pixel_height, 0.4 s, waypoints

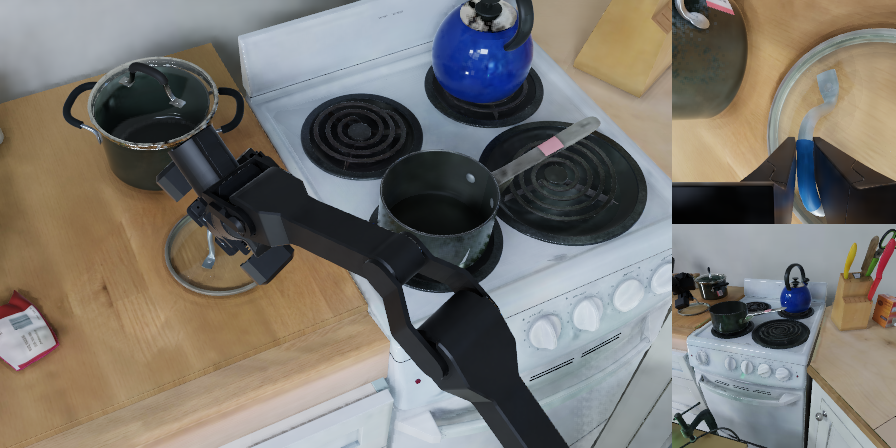R -157 854 717, -29 75 60, 67 61 -43, 7. Camera 918, 0 77 64, 100 0 0

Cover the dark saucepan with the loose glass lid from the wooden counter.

R244182143500512499493
